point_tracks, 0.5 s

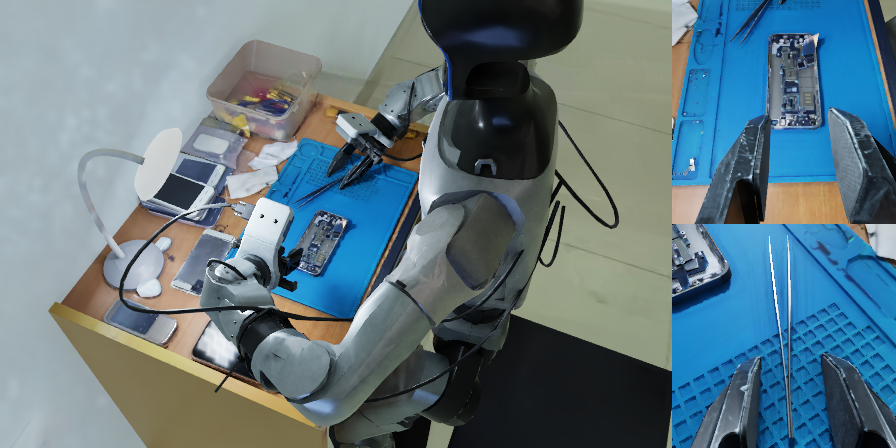R 3 -78 1115, -67 72 18, -58 -66 49, 29. L -67 36 916, 35 -24 90, 91 33 -26, 28. Camera 859, 0 -60 -80
0: (385.3, 126.2, 1.094)
1: (345.8, 187.4, 1.103)
2: (329.4, 169.7, 1.127)
10: (248.0, 276.4, 0.807)
11: (303.3, 255.2, 0.909)
12: (273.1, 243.6, 0.922)

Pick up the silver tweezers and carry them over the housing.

0: (395.5, 98.3, 1.053)
1: (354.6, 162.3, 1.062)
2: (337.0, 144.1, 1.087)
10: (248.1, 276.3, 0.807)
11: (303.1, 255.0, 0.910)
12: (273.5, 243.6, 0.922)
